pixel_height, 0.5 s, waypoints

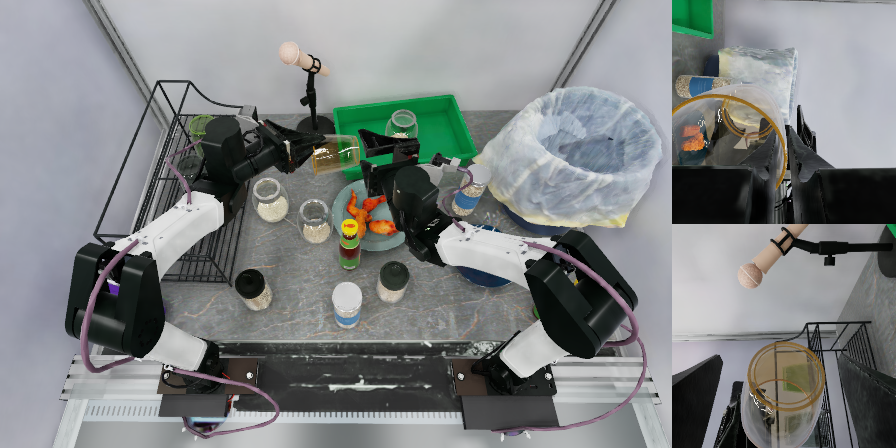R 47 603 523, -19 4 98, 4 100 -4, 87. L -54 568 521, 73 11 68, 9 -99 7, 7. Camera 860, -2 87 50, 100 3 0

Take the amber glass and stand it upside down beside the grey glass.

R358154256500496500501 L323139308506503496493
